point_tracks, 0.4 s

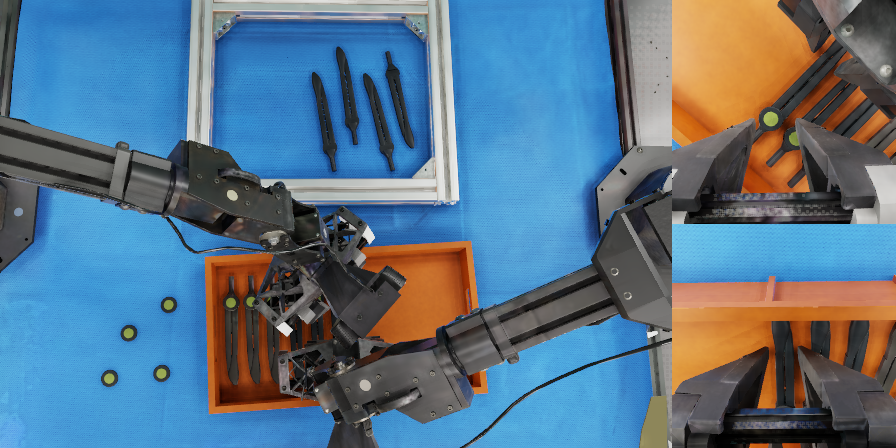R 7 168 753, -4 8 100, -100 6 -4, 22. L -4 85 735, 27 45 85, -66 73 -18, 29. Camera 787, 4 -19 -98
0: (346.7, 372.5, 0.634)
1: (357.7, 355.6, 0.754)
2: (324.7, 357.8, 0.752)
10: (302.5, 253.5, 0.633)
11: (319.7, 308.0, 0.731)
12: (346.0, 278.4, 0.740)

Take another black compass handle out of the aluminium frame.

0: (342.8, 372.8, 0.628)
1: (354.5, 355.7, 0.749)
2: (321.3, 358.0, 0.747)
10: (315.1, 204.7, 0.605)
11: (321.3, 262.6, 0.708)
12: (351.1, 236.0, 0.716)
